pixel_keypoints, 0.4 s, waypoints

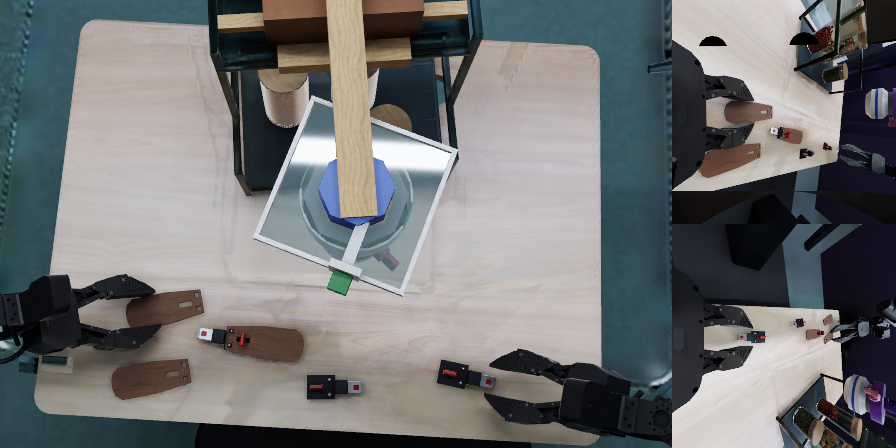R 220 213 1125, -65 0 76, 21 -96 18, 35. L -268 123 1186, 71 -1 71, 21 96 -20, 45. Camera 1206, 0 -20 -98

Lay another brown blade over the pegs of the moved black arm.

R718748483648765493656699494 L233636464317652467311598465
